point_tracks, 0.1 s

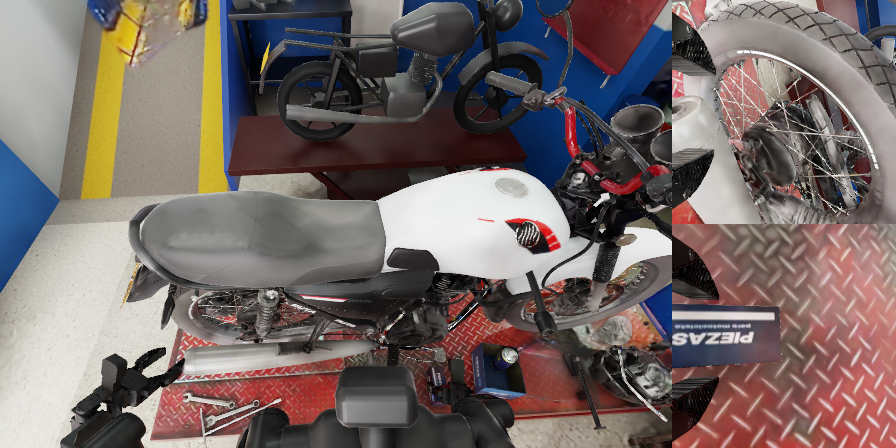R 408 635 1288, -3 23 97, 100 4 2, 69. L -481 393 965, 36 -22 91, 90 32 -28, 66. Camera 1482, -1 -63 -78
0: (451.1, 393.6, 1.172)
1: (428.4, 385.0, 1.287)
2: (450.9, 385.7, 1.289)
10: (135.4, 384.5, 0.857)
11: (183.9, 363.9, 0.953)
12: (161.7, 351.2, 0.977)

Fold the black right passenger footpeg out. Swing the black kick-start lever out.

0: (451.2, 394.1, 1.171)
1: (428.4, 385.6, 1.287)
2: (451.1, 386.4, 1.289)
10: (135.4, 384.5, 0.857)
11: (183.7, 363.8, 0.953)
12: (161.9, 351.4, 0.977)
